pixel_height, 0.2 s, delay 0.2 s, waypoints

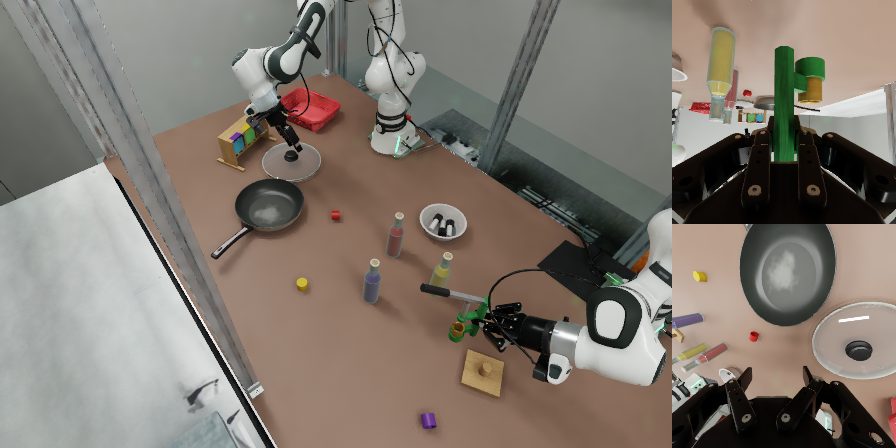R -142 894 1120, 44 89 -16, -43 36 83, 84. L 353 893 457, -69 49 54, -60 4 -80, 21. Camera 1100, 0 76 65, 100 0 0

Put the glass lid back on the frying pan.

R289144136530527513499 L516340192500506502480
